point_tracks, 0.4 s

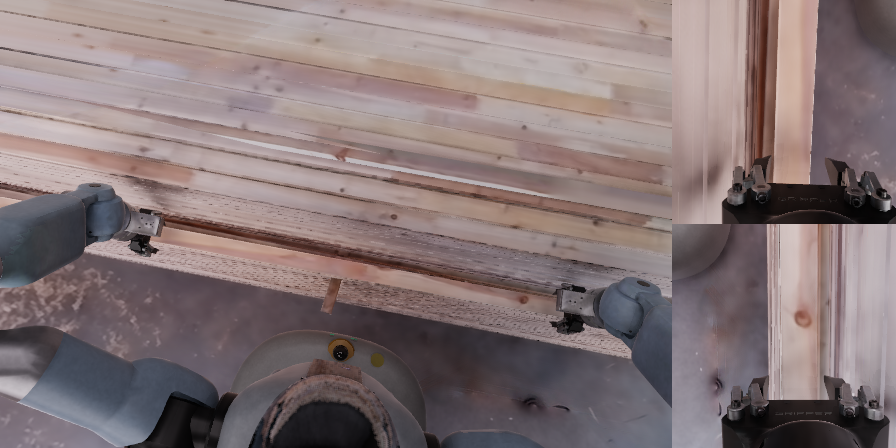R 492 191 1075, 2 17 99, 18 -97 17, 61. L -412 31 1117, 2 17 99, -18 97 -17, 59. Camera 1628, 0 -25 -97
0: (579.8, 308.7, 0.956)
1: (551.9, 326.5, 1.068)
2: (555.7, 290.8, 1.081)
10: (138.6, 228.8, 0.999)
11: (156.3, 253.5, 1.110)
12: (164.4, 220.9, 1.123)

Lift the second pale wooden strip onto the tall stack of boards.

0: (577.7, 308.8, 0.965)
1: (550.3, 325.7, 1.077)
2: (553.9, 292.3, 1.090)
10: (140.6, 229.4, 1.007)
11: (158.1, 253.6, 1.119)
12: (166.0, 221.6, 1.132)
